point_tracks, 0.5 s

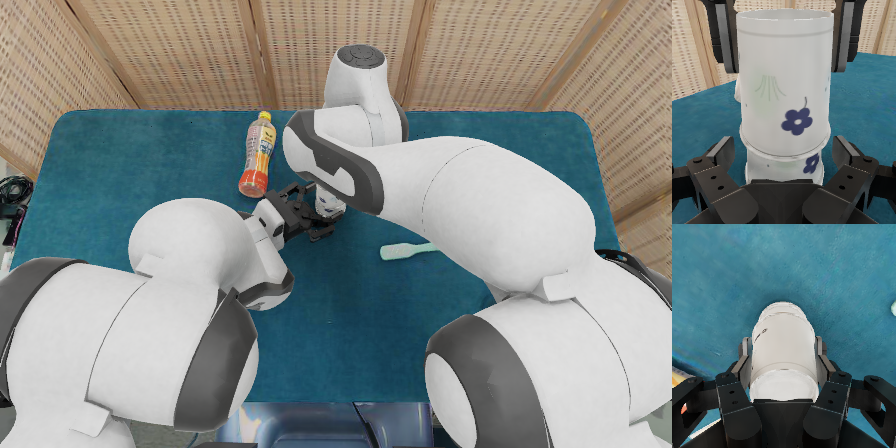R -9 -89 863, -14 46 88, 62 73 -29, 59. L -18 -56 933, 75 -45 49, 62 73 -29, 85. Camera 889, 0 -37 -93
0: (339.9, 146.9, 0.757)
1: (320.6, 169.6, 0.874)
2: (343.2, 195.4, 0.851)
10: (286.0, 222.7, 0.874)
11: (342.2, 216.1, 0.918)
12: (314.3, 183.7, 0.948)

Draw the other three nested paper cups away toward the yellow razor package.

0: (342.2, 143.8, 0.760)
1: (320.5, 168.8, 0.873)
2: (343.4, 194.3, 0.850)
10: (289.3, 221.1, 0.877)
11: (345.2, 214.9, 0.921)
12: (317.3, 182.6, 0.951)
